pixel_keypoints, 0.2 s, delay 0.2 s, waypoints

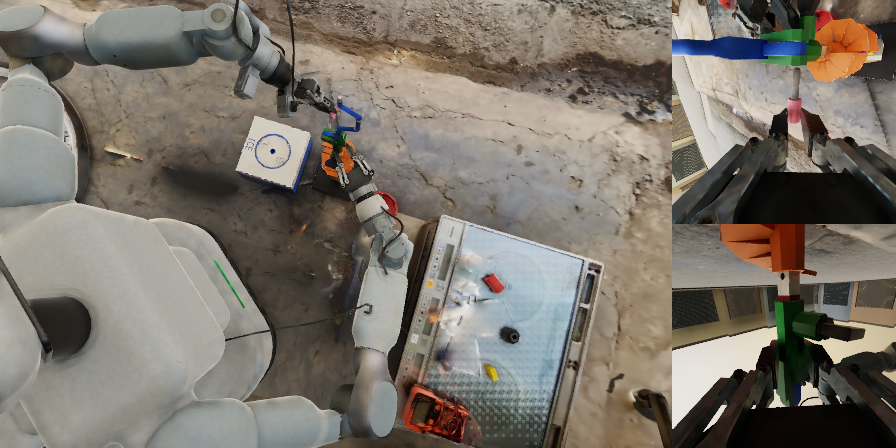R 7 -201 923, -44 -89 9, -90 44 -5, 26. L -10 -275 896, 68 29 68, -67 -14 73, 14. Camera 1253, 0 -11 -99

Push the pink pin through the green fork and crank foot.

R524444499506379500498383501 L458296497492337493498335504
